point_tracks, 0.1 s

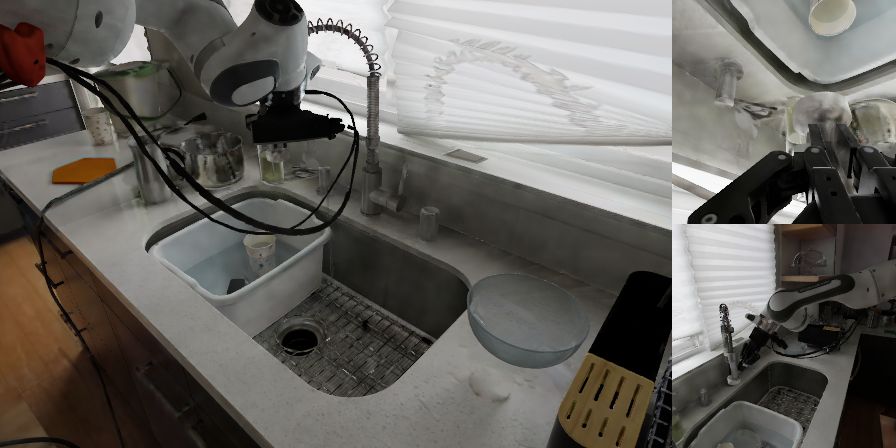R -119 -175 924, -11 37 92, -98 12 -17, 12. Camera 549, -2 -85 -52
0: (279.5, 106.0, 0.814)
1: (287.3, 140.5, 0.927)
2: (272.2, 141.8, 0.922)

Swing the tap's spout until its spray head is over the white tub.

0: (276.8, 102.5, 0.826)
1: (285.3, 136.6, 0.939)
2: (270.3, 137.8, 0.934)
